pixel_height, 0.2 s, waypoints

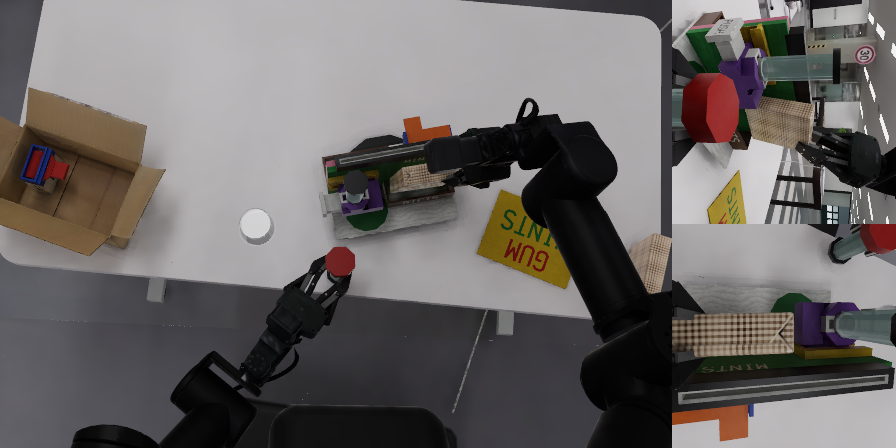R 186 1251 382, -39 92 6, -19 -15 97, 21. L 3 1318 232, 61 13 78, 79 2 -61, 29. Camera 1420, 0 97 23, 100 0 0

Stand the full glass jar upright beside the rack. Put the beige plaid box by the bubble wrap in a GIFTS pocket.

R450169169500500500492 L343268100501499498493
